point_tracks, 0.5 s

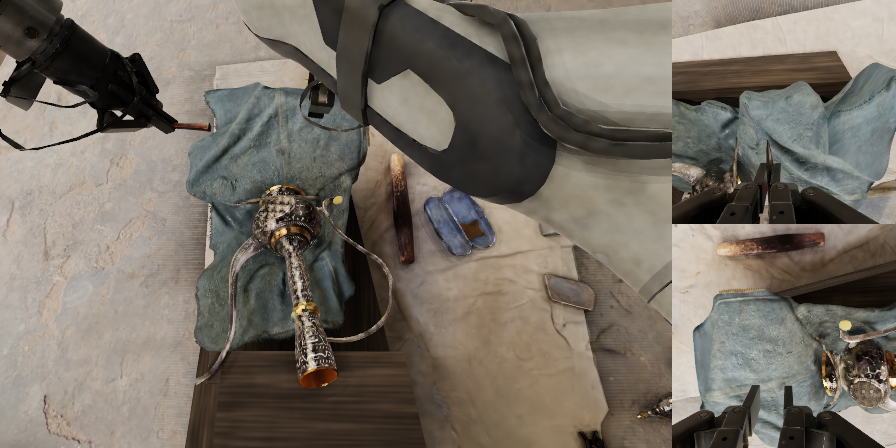R -26 -168 571, -16 38 91, -4 92 -39, 23. L -256 -151 620, 52 39 76, 10 -91 40, 7. Camera 872, -4 -39 -92
0: (329.7, 33.6, 0.462)
1: (318.3, 90.2, 0.580)
2: (316.5, 115.5, 0.563)
10: (88.1, 69.1, 0.529)
11: (168.3, 116.1, 0.625)
12: (163.4, 130.7, 0.614)

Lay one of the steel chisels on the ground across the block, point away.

0: (448.7, 75.7, 0.466)
1: (413.8, 113.5, 0.590)
2: (412.5, 158.7, 0.561)
10: (-9.8, 87.5, 0.559)
11: (71.9, 147.3, 0.641)
12: (61.6, 156.2, 0.636)
